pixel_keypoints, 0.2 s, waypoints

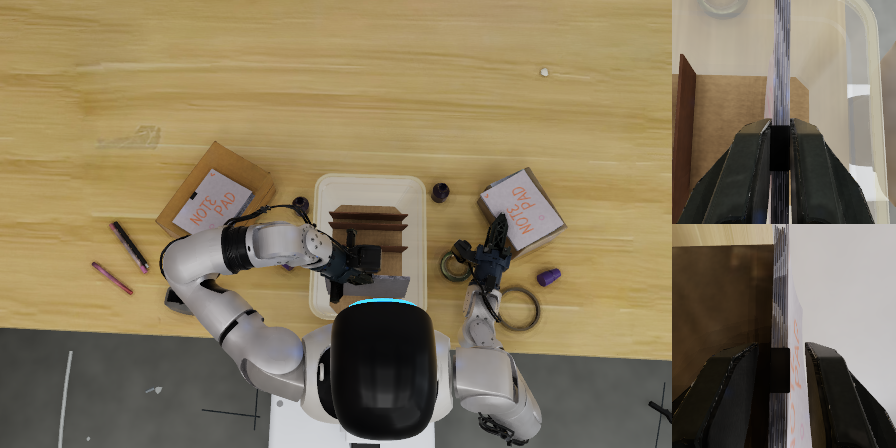R 304 -7 1048, 29 -91 30, -1 -31 -95, 20. L 55 90 943, 61 33 72, -4 92 -39, 7. Camera 1091, -1 -30 -95

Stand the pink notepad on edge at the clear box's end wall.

R648585501659500503665488498 L488549500533589501533572498
